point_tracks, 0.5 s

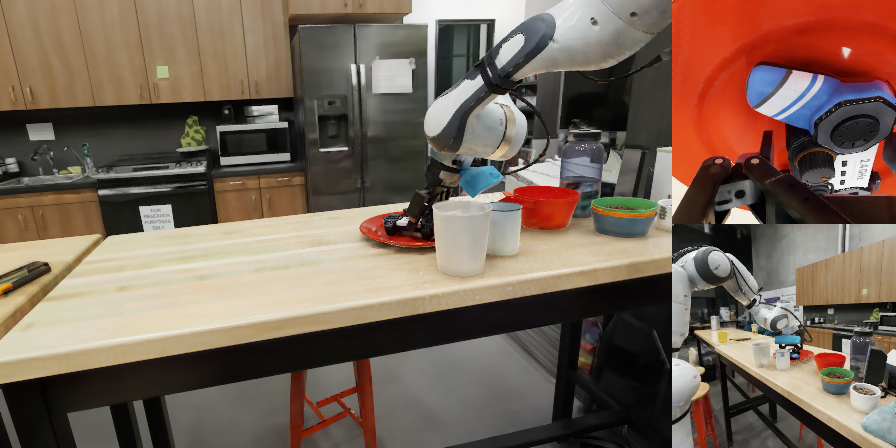R 191 1 951, -26 81 52, -65 25 -72, 80. Camera 307, -6 -96 -28
0: (440.4, 178.8, 0.888)
1: (430.5, 219.3, 0.986)
2: (408.4, 230.4, 0.915)

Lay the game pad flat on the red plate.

0: (443.3, 149.3, 0.864)
1: (432.9, 193.8, 0.963)
2: (410.4, 203.1, 0.891)
